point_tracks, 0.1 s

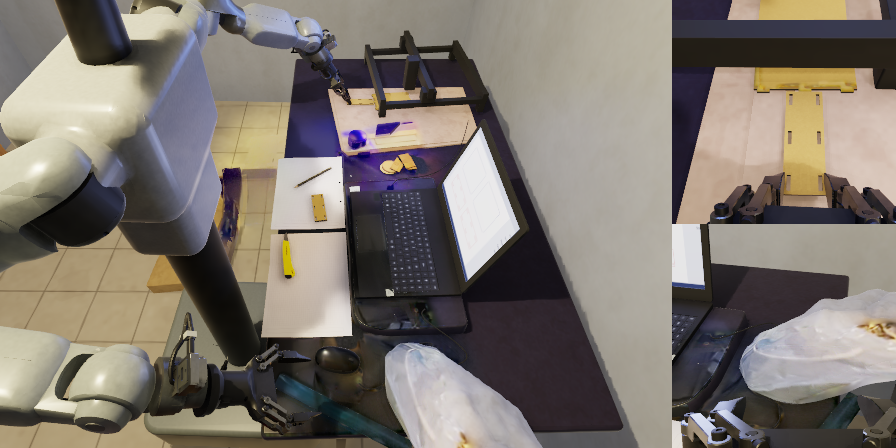R -39 274 676, 80 20 56, 24 76 -61, 89. L 49 -465 1488, 52 49 70, 10 77 -62, 34. Camera 901, 0 -63 -78
0: (247.1, 387.6, 0.609)
1: (306.6, 354.8, 0.709)
2: (319.6, 419.8, 0.642)
10: (332.0, 75.2, 1.405)
11: (350.0, 103.6, 1.471)
12: (348.2, 95.1, 1.505)

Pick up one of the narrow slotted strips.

10: (336.4, 74.7, 1.407)
11: (353.6, 102.4, 1.478)
12: (352.1, 95.5, 1.505)
